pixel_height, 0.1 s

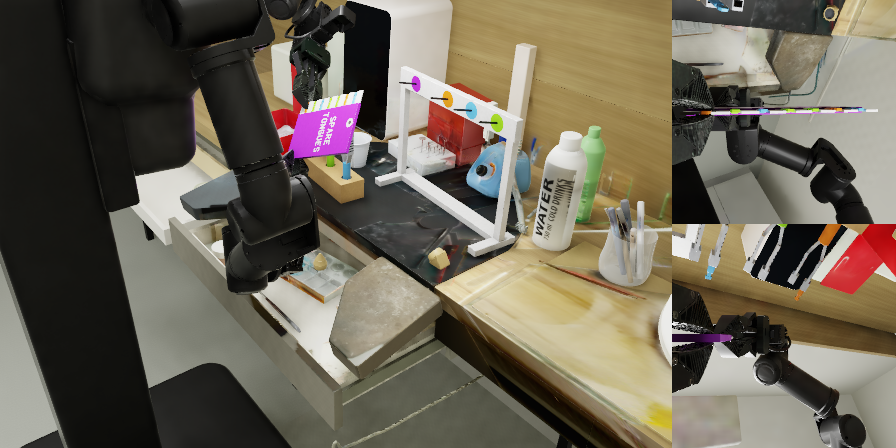R -96 581 1244, 8 -59 81, -72 -60 -36, 7. L -69 503 1321, -4 51 -86, -71 -62 -33, 4. Camera 737, -1 52 85, 100 1 0

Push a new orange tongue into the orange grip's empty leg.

R293157152498500500493 L311095252501499499496
